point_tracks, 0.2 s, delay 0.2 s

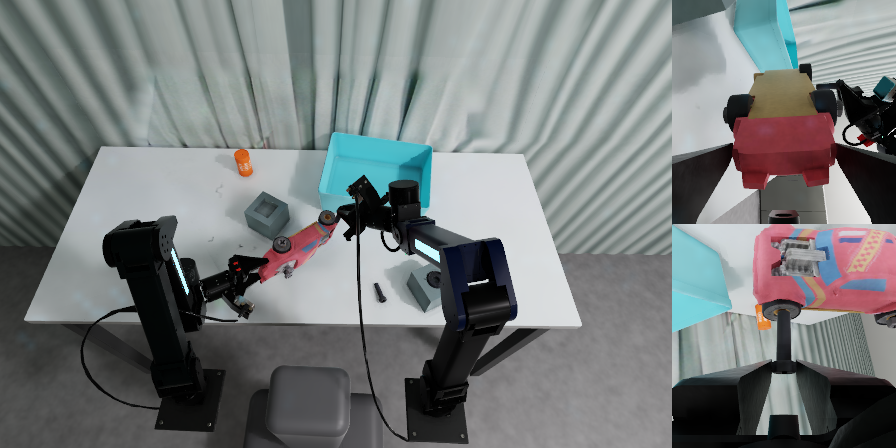R 18 -32 957, -75 -17 64, -61 56 -56, 21. L -182 109 961, 85 -31 42, 26 -46 -85, 91. Camera 1003, 2 -54 -84
0: (384.1, 219.1, 0.880)
1: (348.4, 206.6, 0.968)
2: (338.3, 215.6, 0.945)
10: (213.6, 287.1, 0.911)
11: (263.9, 259.8, 0.914)
12: (259.6, 276.3, 1.009)

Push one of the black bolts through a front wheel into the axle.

0: (383.1, 218.5, 0.882)
1: (344.5, 206.9, 0.962)
2: (339.7, 211.7, 0.951)
10: (217.4, 288.7, 0.910)
11: (267.5, 265.9, 0.928)
12: (264.5, 276.3, 0.990)
